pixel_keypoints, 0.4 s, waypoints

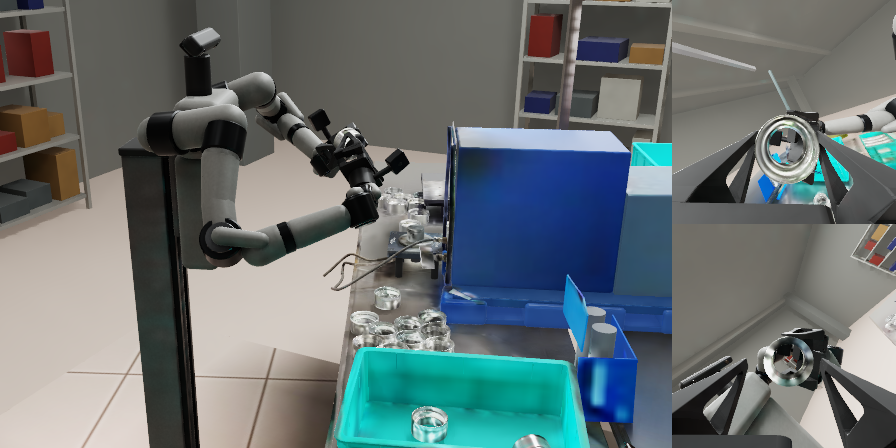R 46 -170 1779, -11 -73 67, 43 58 70, 89. L 24 -196 1816, 17 -13 -98, -80 56 -21, 68. Camera 869, 0 -94 -34

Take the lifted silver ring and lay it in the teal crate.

R529439511509361507528408511 L501392500498388501522364499
